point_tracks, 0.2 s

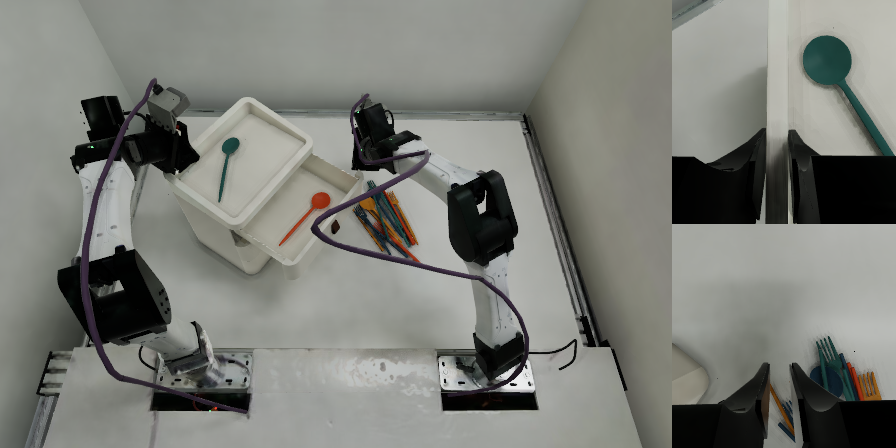R 60 -157 1083, -19 -19 96, 98 2 20, 14. L -306 -151 887, 47 -34 81, 83 48 -28, 16. Camera 964, 2 -50 -87
0: (372.0, 165.6, 0.967)
1: (353.0, 162.6, 1.080)
2: (365.7, 163.3, 1.086)
10: (142.7, 165.4, 0.790)
11: (197.1, 156.1, 0.882)
12: (184.6, 148.7, 0.892)

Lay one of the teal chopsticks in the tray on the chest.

0: (378.8, 171.5, 0.986)
1: (358.9, 166.5, 1.097)
2: (371.3, 165.6, 1.103)
10: (142.7, 165.4, 0.790)
11: (194.3, 154.3, 0.884)
12: (187.4, 150.2, 0.890)
